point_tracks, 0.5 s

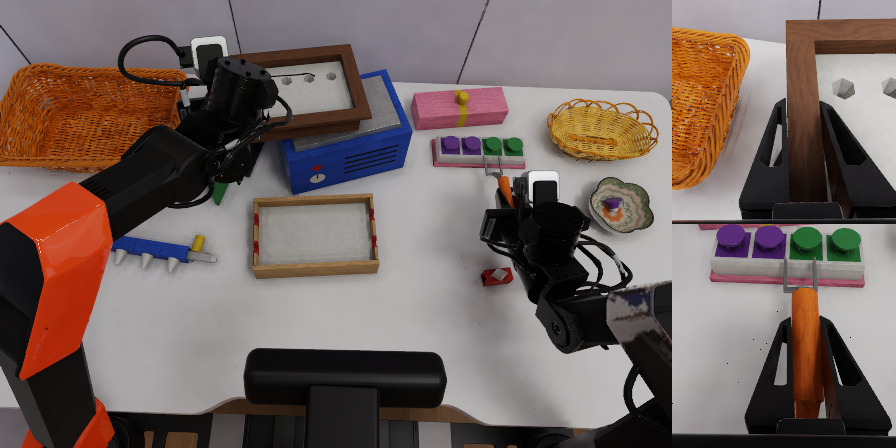R 264 -47 769, -2 -65 76, 100 -1 1, 16. L -163 -182 702, -21 -56 80, 98 -15 15, 19. Camera 744, 2 -41 -91
0: (530.4, 246.6, 0.678)
1: (494.3, 194.0, 0.769)
2: (517.4, 193.7, 0.769)
10: (223.3, 129.7, 0.606)
11: (235.0, 93.9, 0.705)
12: (207.1, 97.0, 0.700)

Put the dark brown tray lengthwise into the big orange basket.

0: (535.7, 256.7, 0.649)
1: (492.2, 202.3, 0.738)
2: (505.1, 200.3, 0.740)
10: (155.6, 114.1, 0.584)
11: (173.8, 76.4, 0.680)
12: (158.8, 77.9, 0.677)
